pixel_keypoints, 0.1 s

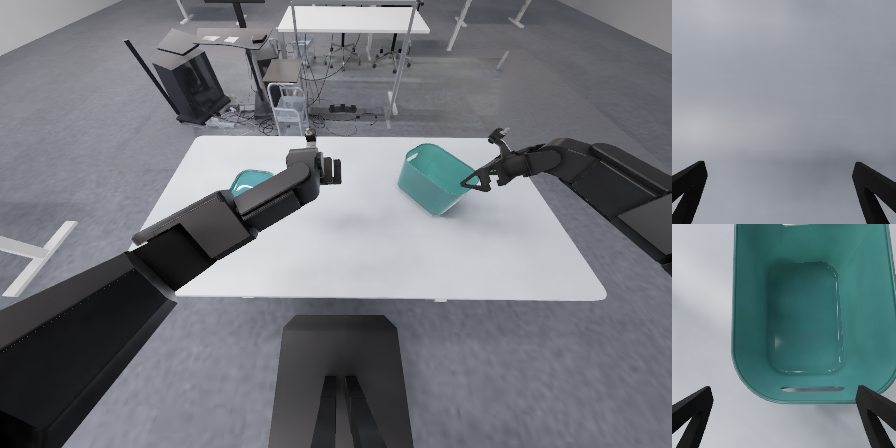R 425 -144 579, -37 7 93, 81 -46 36, 99. L -54 -143 579, 7 -5 100, 100 -4 -8, 99. Base. Camera 629, 0 -50 -87

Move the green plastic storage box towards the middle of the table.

R687409500626442500647420500 L474417500502429500464432500 B510499500
